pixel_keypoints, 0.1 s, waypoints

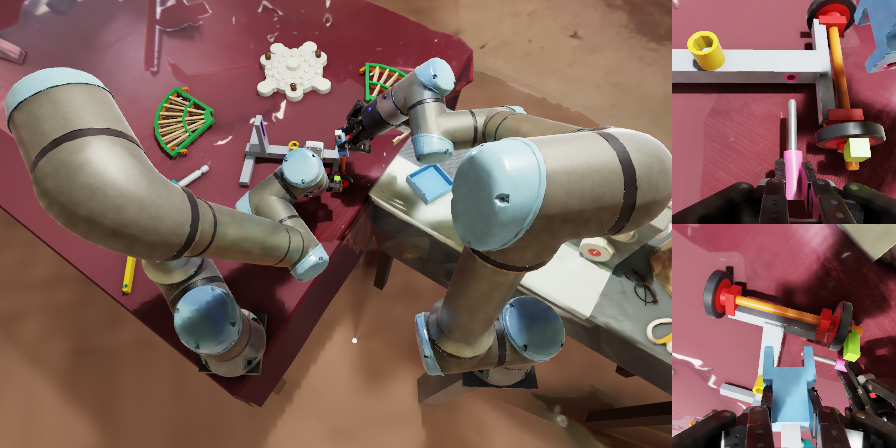R 19 -212 1042, -58 24 77, 4 96 -27, 29. L -47 -98 1101, 7 3 100, 99 10 -7, 16. Camera 975, -1 -47 -88

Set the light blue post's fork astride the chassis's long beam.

R524337558492363541491372545 L477437500486447501479446500
